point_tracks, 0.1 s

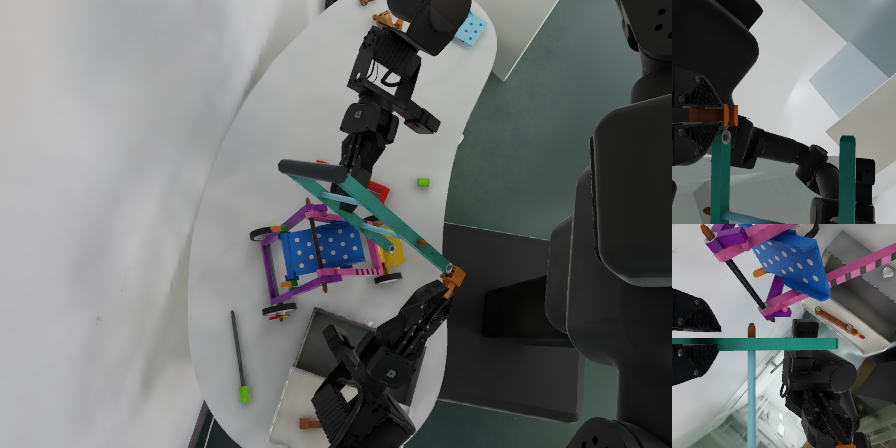R 14 -29 683, -32 95 -1, 55 17 -82, 12. L 156 101 657, 64 -77 -4, -66 -52 -54, 14. Camera 963, 0 -24 -97
0: (369.8, 131.5, 0.684)
1: (339.4, 203.8, 0.696)
2: (351.1, 206.6, 0.669)
10: (389.4, 353.9, 0.661)
11: (435.0, 287.3, 0.647)
12: (447.2, 297.2, 0.666)

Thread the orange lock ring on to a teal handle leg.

0: (369.8, 131.5, 0.684)
1: (341.6, 204.2, 0.691)
2: (348.9, 206.0, 0.675)
10: (390.3, 352.9, 0.661)
11: (438.2, 288.1, 0.651)
12: (445.4, 293.9, 0.662)
